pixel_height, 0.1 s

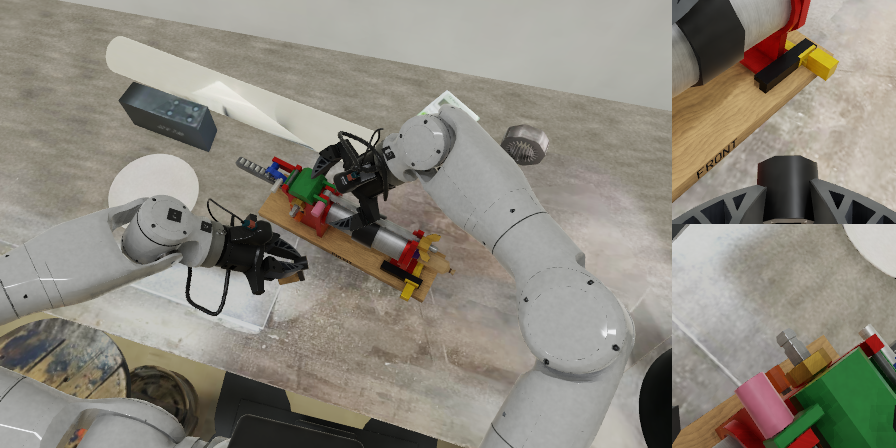R -11 776 382, -65 76 0, -37 -32 87, 89. L -71 811 265, 76 65 4, 18 -16 -97, 24. Camera 965, 0 92 39, 100 0 0

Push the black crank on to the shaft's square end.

R330197188500500500501 L282247151491468503476
